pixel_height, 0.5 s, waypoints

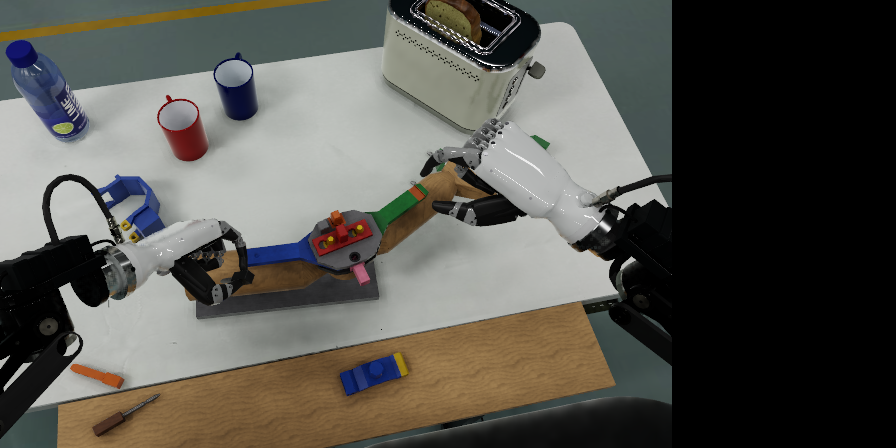R 106 543 327, -93 33 -16, -36 -73 58, 33, tips -59 123 176, -65 178 194, -64 126 142, -82 132 131, -102 138 120. L -120 678 279, 77 59 -25, 22 12 97, 13, tips 20 128 183, 22 179 192, 28 136 142, 50 141 136, 71 145 129. Camera 867, 0 89 46, 100 0 0

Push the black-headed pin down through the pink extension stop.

R403200317512492482498t500501500i500499500 L285256228496503483487t500500500m500500500r500500500
